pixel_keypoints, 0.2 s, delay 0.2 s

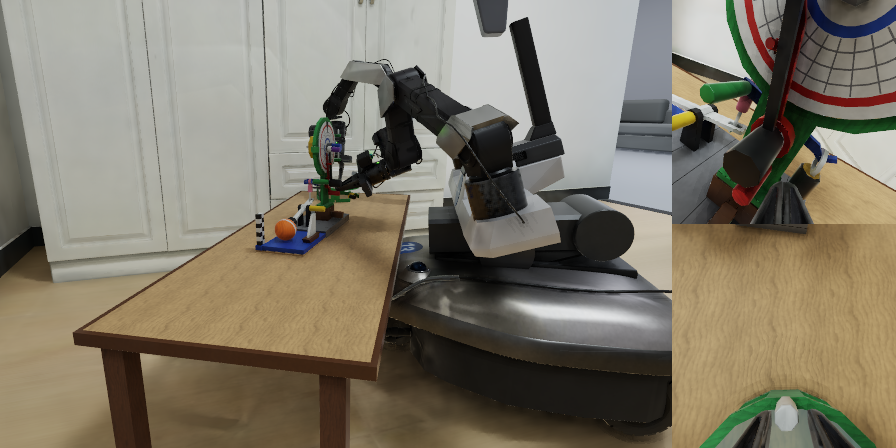R -3 -151 1475, -4 100 -2, -99 -4 11, 26. L 10 -99 1173, -90 35 25, -5 -66 75, 0. Camera 600, 0 -97 -25

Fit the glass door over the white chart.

R501388499502440500497439498 L544421500503443500504449500
